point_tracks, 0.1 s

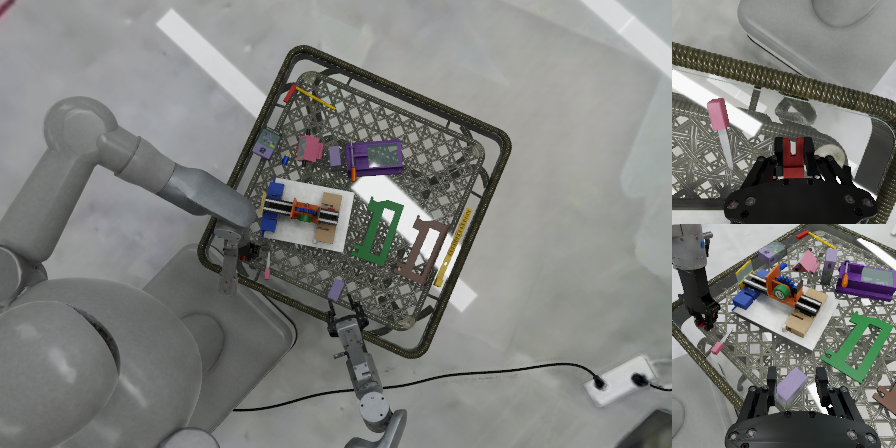R 12 179 1295, -26 -76 59, 95 -32 2, 37. L -233 81 1476, -5 37 93, -99 -17 2, 19. Camera 1491, 0 -10 -99
0: (356.9, 352.7, 1.224)
1: (329.4, 308.6, 1.295)
2: (353.7, 300.5, 1.296)
10: (238.8, 239.4, 1.365)
11: (236.3, 254.7, 1.476)
12: (251.5, 257.2, 1.476)

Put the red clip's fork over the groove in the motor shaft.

0: (356.8, 352.6, 1.224)
1: (329.5, 308.4, 1.295)
2: (353.4, 300.4, 1.296)
10: (238.5, 239.5, 1.363)
11: (239.9, 255.3, 1.474)
12: (247.7, 256.6, 1.474)
